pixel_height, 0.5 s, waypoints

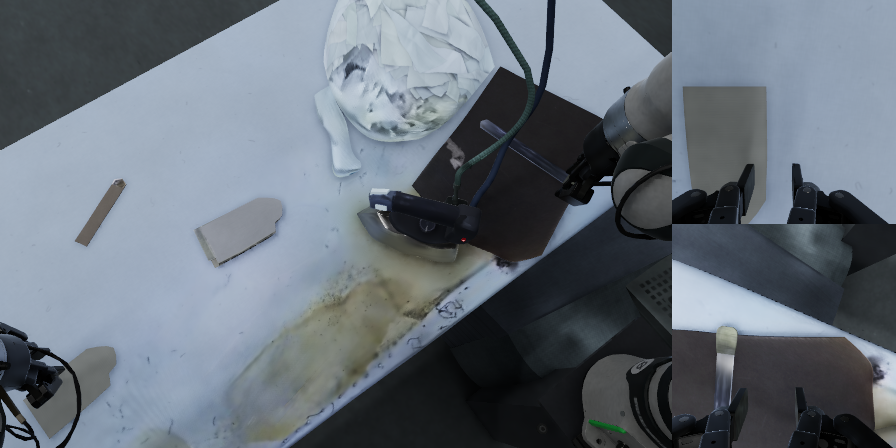R 372 707 312, -1 100 4, -53 3 -84, 43. L -443 772 39, -5 100 6, -68 -8 73, 35. Camera 813, 0 95 33, 100 0 0

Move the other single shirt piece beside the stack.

R578168041503513499499 L047362041501500501501
